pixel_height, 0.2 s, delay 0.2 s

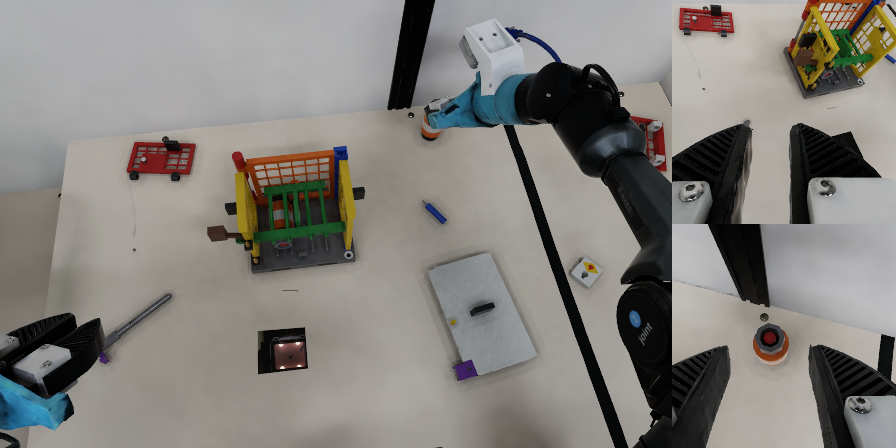R 182 569 463, -25 77 59, 92 -1 40, 53. L -267 486 101, 36 63 69, 93 -27 -24, 22. Camera 686, 0 91 42, 100 0 0

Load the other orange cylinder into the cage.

R445103098500499501489 L078330200500500500501
